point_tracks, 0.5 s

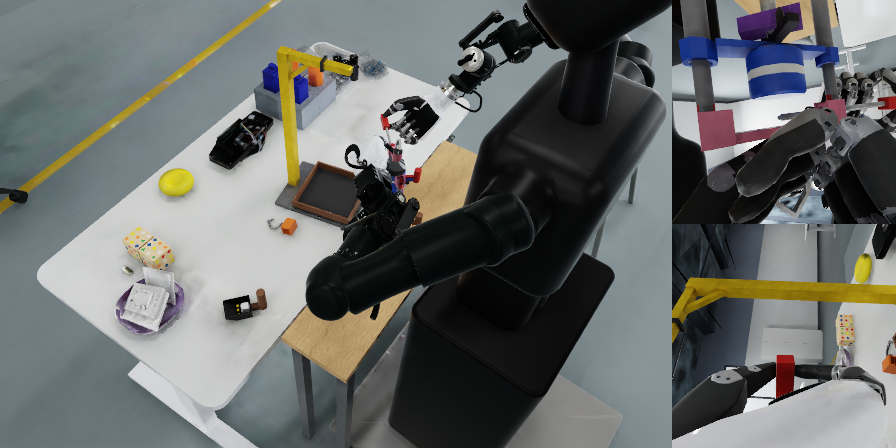R 114 -255 1356, -99 5 -12, -6 60 80, 13, tips -15 127 190, -16 168 199, -26 128 150, -48 134 143, -69 139 137. L 139 -147 1242, 77 -19 61, -52 -75 42, 19, tips 57 136 190, 60 178 200, 60 135 146, 80 139 136, 101 145 128. Camera 1143, 0 -62 -78
0: (431.8, 116.7, 1.370)
1: (384.2, 113.0, 1.343)
2: (382.5, 123.2, 1.369)
3: (-0.015, 0.127, 0.190)
4: (-0.016, 0.168, 0.199)
5: (-0.026, 0.128, 0.150)
6: (-0.048, 0.134, 0.143)
7: (-0.069, 0.139, 0.137)
10: (358.7, 164.1, 1.169)
11: (394.4, 151.4, 1.250)
12: (404.2, 163.5, 1.234)
13: (0.057, 0.136, 0.190)
14: (0.060, 0.178, 0.200)
15: (0.060, 0.135, 0.146)
16: (0.080, 0.139, 0.136)
17: (0.101, 0.145, 0.128)

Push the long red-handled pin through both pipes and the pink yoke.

0: (432.7, 119.7, 1.365)
1: (384.6, 118.1, 1.343)
2: (383.6, 124.4, 1.359)
10: (358.6, 164.1, 1.169)
11: (396.7, 154.3, 1.246)
12: (401.8, 160.6, 1.238)
14: (0.060, 0.177, 0.200)
